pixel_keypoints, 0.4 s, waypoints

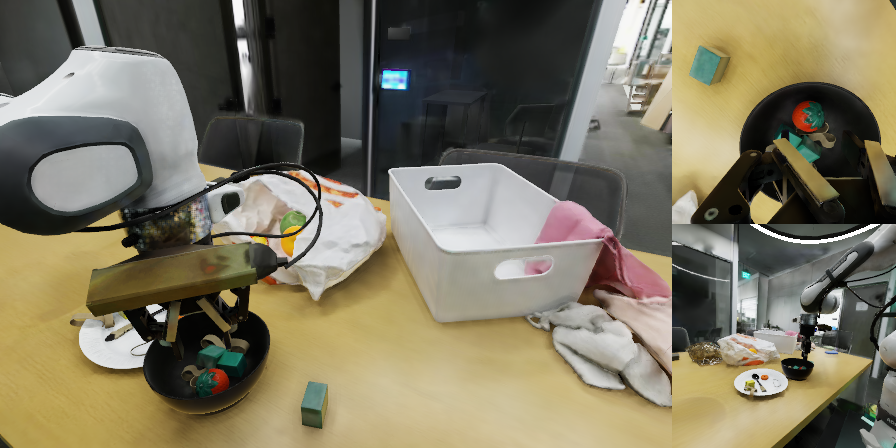R -170 156 469, 2 88 48, -96 16 -25, 56. Camera 457, -2 -88 -47

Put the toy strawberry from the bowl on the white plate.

R359636574403727560349745567
